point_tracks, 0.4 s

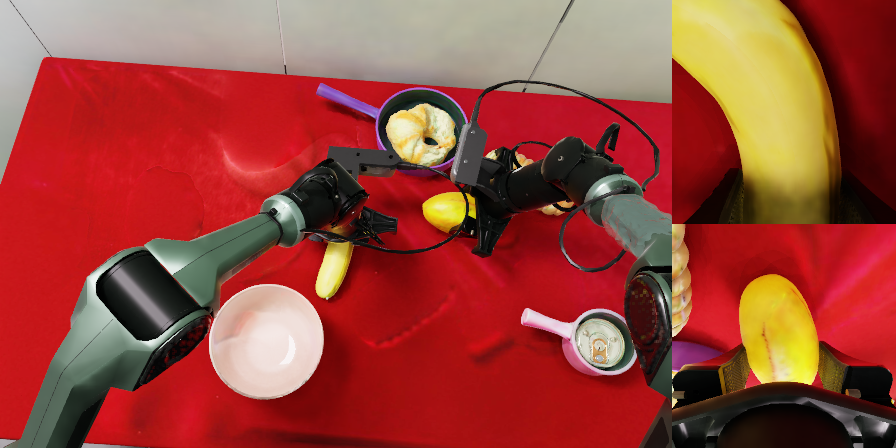R 191 -18 884, -39 21 90, -29 90 -34, 58. L 9 16 893, 7 30 95, 99 9 -10, 36. Camera 863, 0 -36 -93
0: (516.0, 191.3, 0.776)
1: (468.8, 189.3, 0.897)
2: (457.4, 235.5, 0.871)
10: (336.7, 209.3, 0.779)
11: (360.5, 236.5, 0.890)
12: (323.7, 233.0, 0.896)

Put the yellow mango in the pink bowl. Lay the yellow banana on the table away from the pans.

0: (525.9, 178.4, 0.738)
1: (475.0, 179.4, 0.858)
2: (463.8, 224.7, 0.833)
10: (336.4, 196.8, 0.740)
11: (359.5, 226.8, 0.851)
12: (324.6, 223.4, 0.857)
